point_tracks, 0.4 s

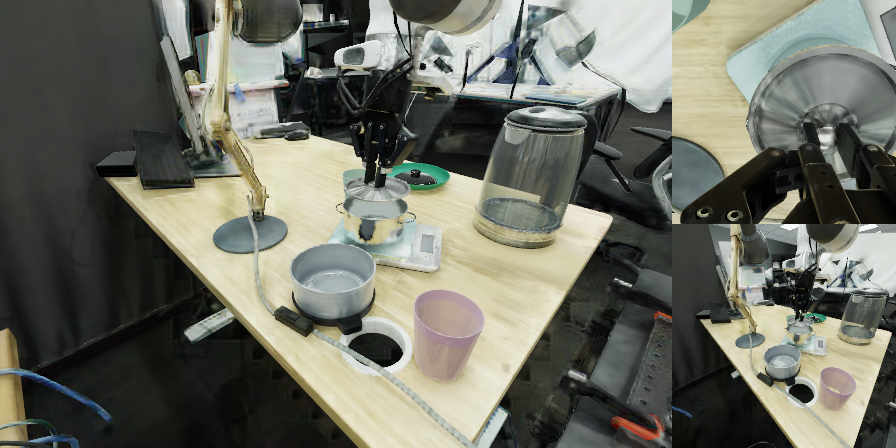R 70 -80 574, -8 92 39, 68 34 -65, 22. Camera 340, -1 -88 -48
0: (385.2, 107.0, 0.527)
1: (366.8, 175.9, 0.588)
2: (384.8, 181.8, 0.560)

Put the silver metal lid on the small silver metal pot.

0: (383.0, 126.7, 0.536)
1: (369.3, 194.2, 0.590)
2: (377.6, 197.4, 0.577)
